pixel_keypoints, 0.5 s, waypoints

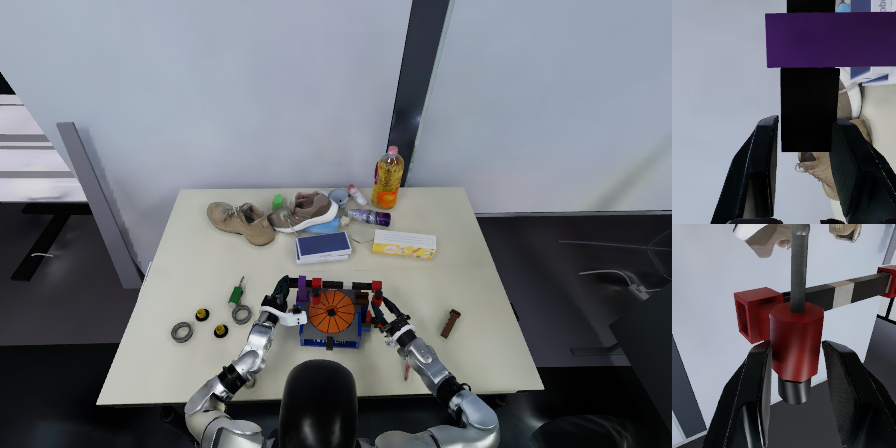R 114 206 915, -50 -66 56, -86 36 -35, 27. L -134 162 950, 30 -71 64, -4 66 75, 26. Camera 987, 3 -66 -75

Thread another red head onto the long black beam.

R564673500541613495534617505 L433645500452591490451585511
